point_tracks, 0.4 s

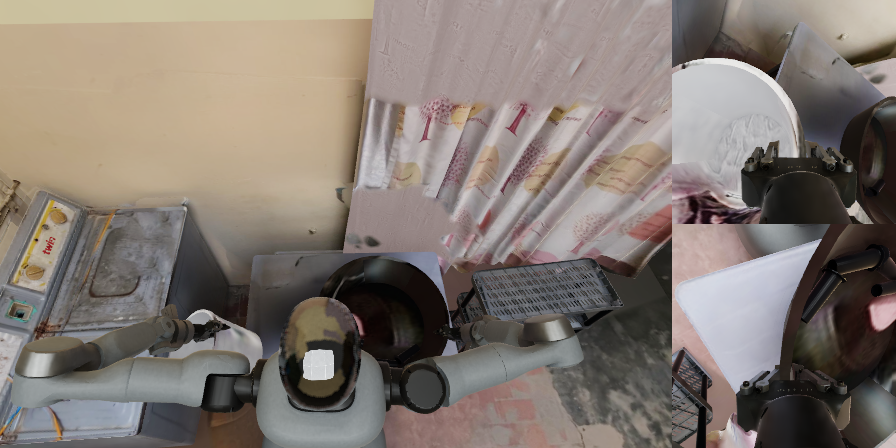R 403 437 1505, -37 24 90, -85 -48 -22, 13. L -403 382 1354, 41 22 89, 80 -56 -23, 41. Camera 1560, 2 -56 -83
0: (456.1, 333.7, 1.397)
1: (439.8, 334.9, 1.509)
2: (433.3, 331.4, 1.501)
10: (199.6, 331.3, 1.248)
11: (230.2, 325.9, 1.347)
12: (218.0, 334.2, 1.361)

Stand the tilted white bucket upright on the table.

0: (456.4, 333.9, 1.397)
1: (439.0, 334.5, 1.507)
2: (435.0, 332.4, 1.503)
10: (201.5, 332.5, 1.253)
11: (231.7, 327.1, 1.353)
12: (219.5, 335.3, 1.367)
